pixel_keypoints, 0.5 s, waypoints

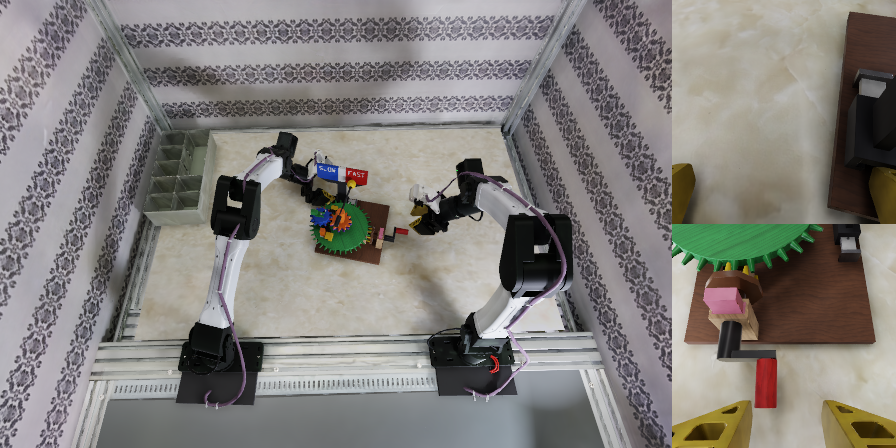R 210 -12 996, -70 24 68, 22 -83 51, 34. L -15 -118 1147, 86 26 44, 0 86 -51, 89. Camera 957, -1 -50 -87

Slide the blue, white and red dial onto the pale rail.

R621489503578518501582488503 L461425500496467497496421501
